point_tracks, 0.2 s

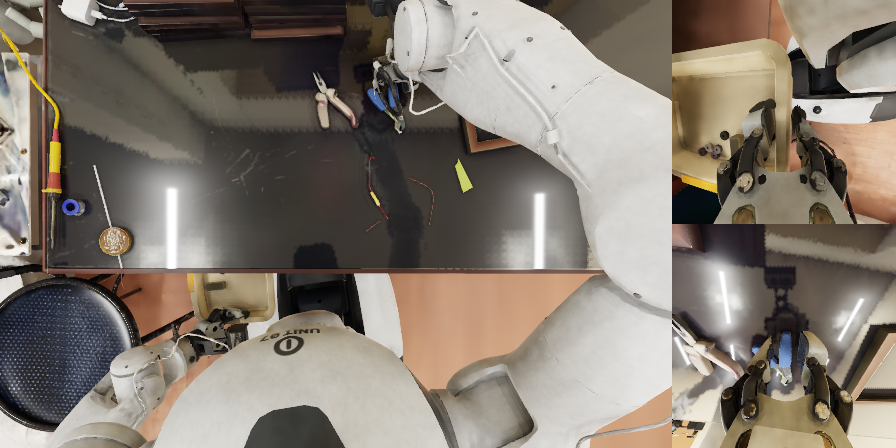R 109 -280 642, -8 -22 97, 98 -17 4, 33. L -227 225 809, 55 -24 80, 9 97 23, 20. Camera 656, 4 1 -100
0: (411.5, 62.4, 0.525)
1: (379.3, 80.1, 0.641)
2: (406.5, 75.8, 0.643)
10: (198.4, 343.1, 0.713)
11: (243.2, 324.4, 0.814)
12: (240.6, 309.5, 0.804)

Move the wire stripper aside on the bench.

0: (411.6, 62.4, 0.525)
1: (379.2, 80.2, 0.641)
2: (406.8, 75.9, 0.643)
10: (206.0, 328.0, 0.711)
11: (250.3, 308.2, 0.807)
12: (249.4, 300.6, 0.802)
